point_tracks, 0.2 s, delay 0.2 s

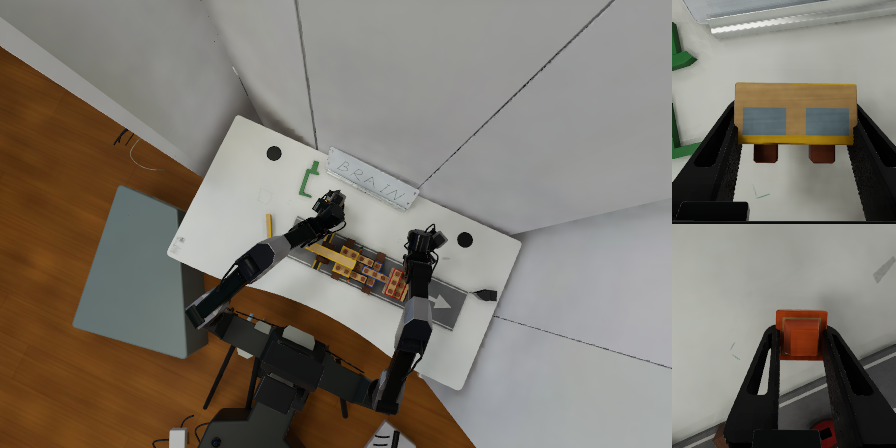R 307 82 1328, 38 -21 90, 64 77 -9, 31. L -5 -84 1373, 29 -57 77, 84 54 8, 63. Camera 1430, 0 -11 -99
0: (417.1, 257.3, 1.220)
1: (418.9, 241.7, 1.330)
2: (428.4, 252.9, 1.326)
10: (324.2, 219.3, 1.280)
11: (344.2, 206.9, 1.376)
12: (324.8, 194.4, 1.369)

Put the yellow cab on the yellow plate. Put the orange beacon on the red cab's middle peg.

0: (409.7, 268.7, 1.165)
1: (413.0, 253.0, 1.274)
2: (417.6, 257.1, 1.272)
10: (322.4, 223.6, 1.261)
11: (337.3, 208.4, 1.358)
12: (328.7, 200.6, 1.349)
